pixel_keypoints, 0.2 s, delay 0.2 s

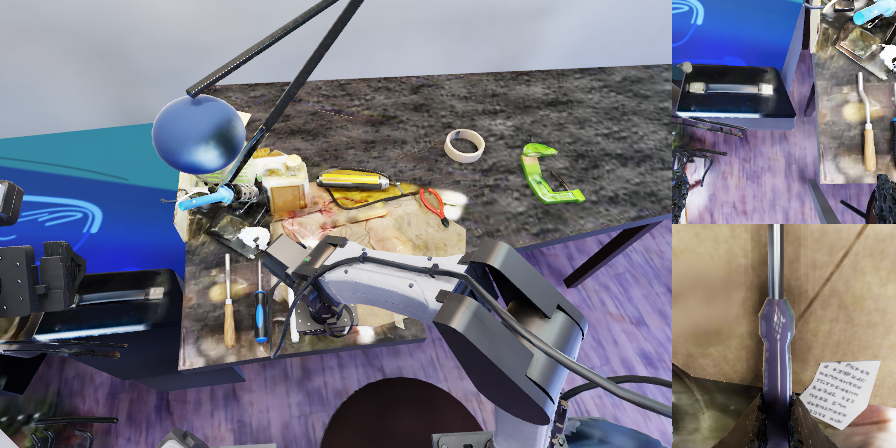R -17 185 707, -1 51 86, 99 -10 7, 12. L -343 53 437, -9 -4 99, 99 -6 9, 94. Camera 709, 0 -54 -84

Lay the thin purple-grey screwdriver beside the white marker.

R491618496485651499499648498 L120603501253563501150574501
